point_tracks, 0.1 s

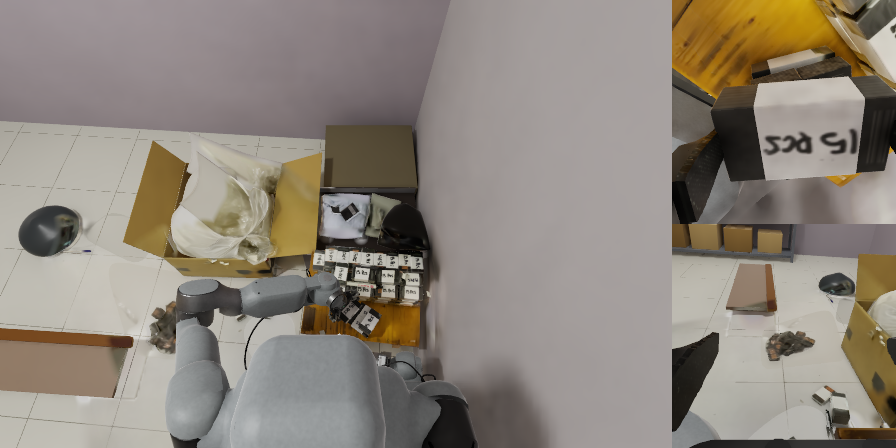R -66 432 1184, -96 -8 25, 17 -92 35, 99. L 50 320 1316, 30 44 84, 68 -72 13, 87. Camera 1469, -1 -43 -90
0: (351.4, 359.7, 1.154)
1: (313.0, 372.5, 1.163)
2: (319.6, 335.0, 1.205)
10: (340.0, 301.9, 1.215)
11: (359.3, 299.5, 1.323)
12: (339.7, 321.0, 1.309)

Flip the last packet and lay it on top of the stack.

0: (351.4, 359.7, 1.154)
1: (313.0, 372.7, 1.163)
2: (319.6, 334.8, 1.205)
10: (347.2, 300.6, 1.225)
11: (361.8, 300.6, 1.337)
12: (346.4, 319.2, 1.317)
